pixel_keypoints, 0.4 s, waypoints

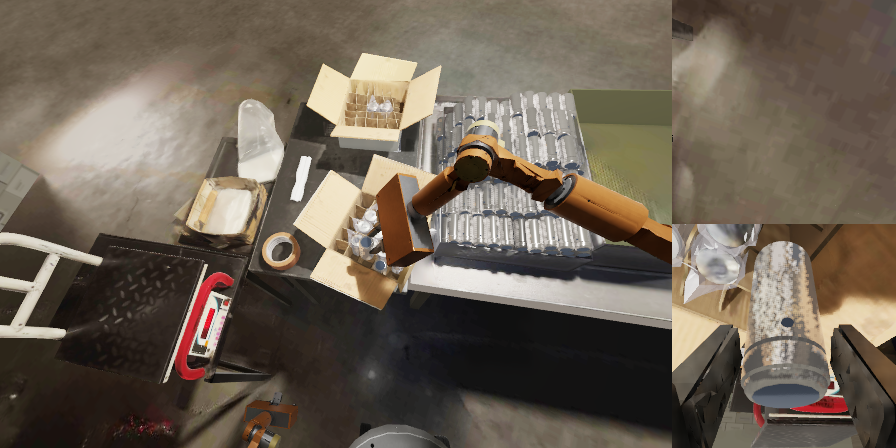R 84 40 635, -38 43 82, 8 90 -43, 31. L -197 665 1062, 15 32 93, 98 4 -17, 84. Camera 801, -12 -42 -90

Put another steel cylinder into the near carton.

R567501549536528530537540552 L435784500459773501434767499
